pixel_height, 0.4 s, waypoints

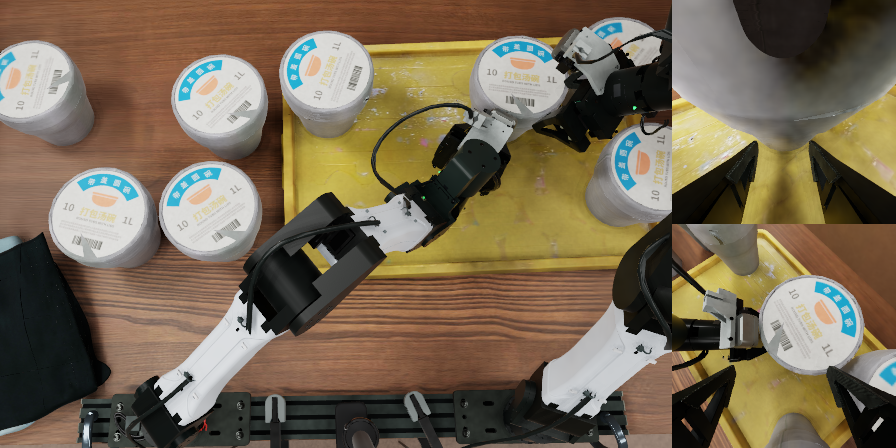R 305 718 403, -48 82 31, 59 5 81, 94. L 238 852 419, 50 40 77, 84 2 -55, 55. Camera 897, -1 95 30, 100 1 0

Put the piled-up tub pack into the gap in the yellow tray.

R559104179500500500500 L492125051501498497499
